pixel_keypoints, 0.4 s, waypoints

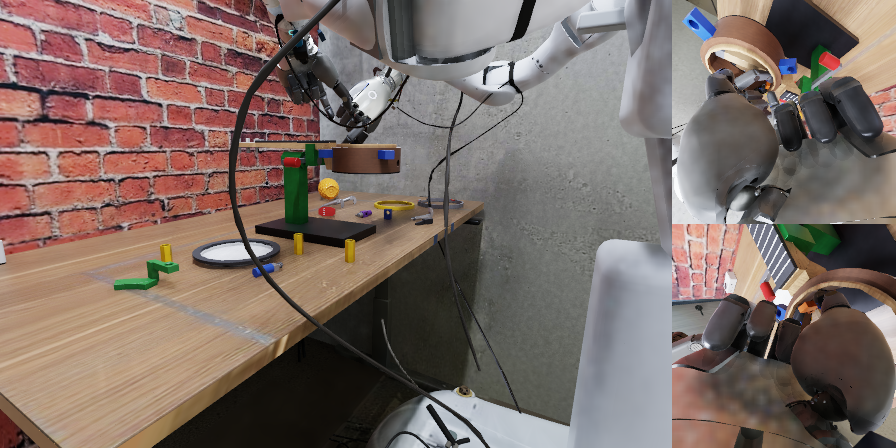R 24 -183 906, -61 60 51, 53 -17 83, 20, tips -62 -148 227, -59 -174 226, -30 -140 134, -6 -137 139, 10 -146 127. L 1 -235 795, 46 85 27, -52 1 85, 53, tips -66 140 220, -65 205 220, -28 153 120, -7 157 116, 12 161 110. Camera 242, 0 -98 -22

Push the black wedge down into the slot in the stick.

R551300480512358479522359486t500499500i500499500m500500500 L474251500491340503511325496t500500500i500499500
